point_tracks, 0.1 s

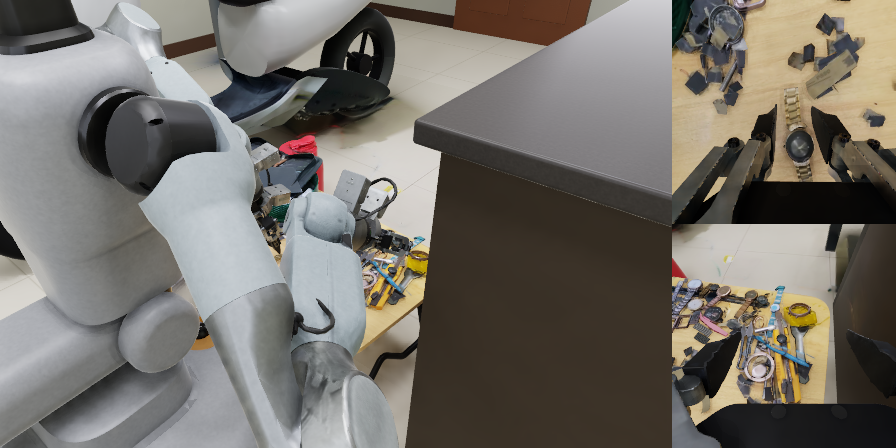R 102 26 1020, 43 8 90, 84 32 -43, 92. L -142 52 1189, 21 66 72, 63 47 -62, 31. Camera 752, 0 -83 -56
0: (364.4, 233.1, 0.912)
1: (363.0, 228.2, 1.044)
2: (413.6, 246.8, 0.995)
10: (257.1, 211.0, 1.103)
11: (280.3, 252.2, 1.173)
12: (268.0, 241.0, 1.205)

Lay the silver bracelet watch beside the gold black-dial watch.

10: (261.9, 203.8, 1.112)
11: (284.8, 248.5, 1.174)
12: (272.4, 232.0, 1.219)
